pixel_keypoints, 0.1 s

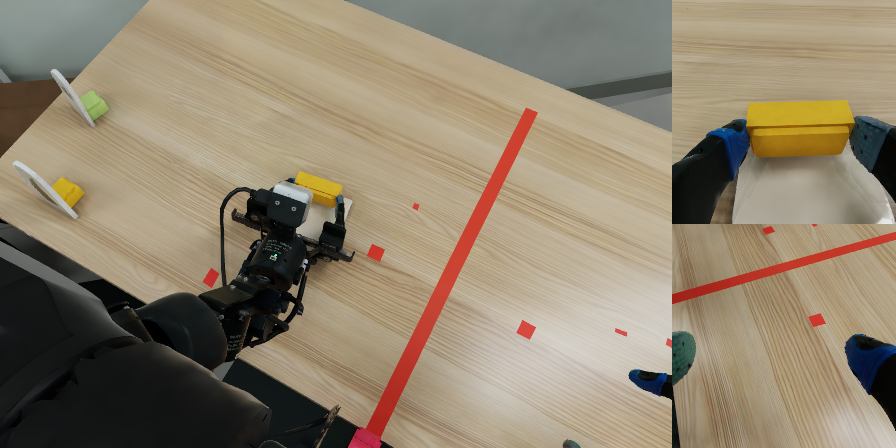R 263 183 517, -57 -42 71, 77 -58 27, 94. L -28 -44 725, 34 -72 60, 93 33 -14, 63. Camera 675, 0 -41 -91

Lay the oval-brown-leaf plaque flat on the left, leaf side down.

R881893501726840499803718501 L445551500494460504466445496
